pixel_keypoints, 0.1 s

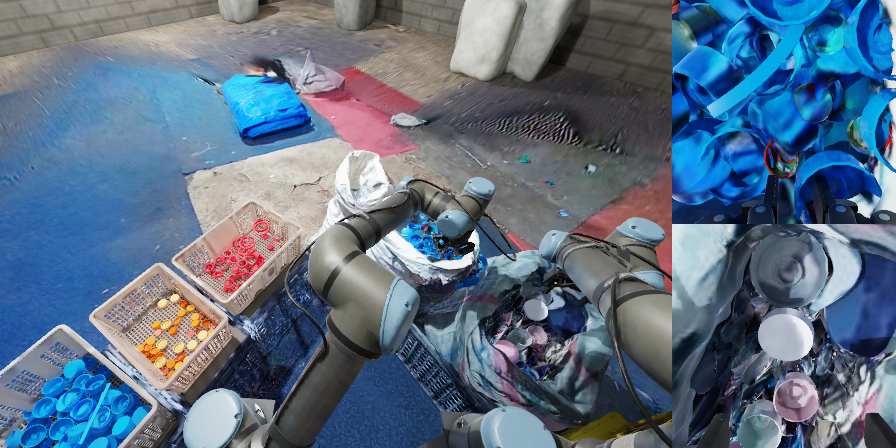R 690 226 894, -2 67 74, 88 36 -31, 87. L 385 112 1021, -1 67 74, 95 25 -21, 26. Camera 1606, 1 -67 -74

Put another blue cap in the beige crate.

R750578500703598502746623498 L620515500612549503607546497
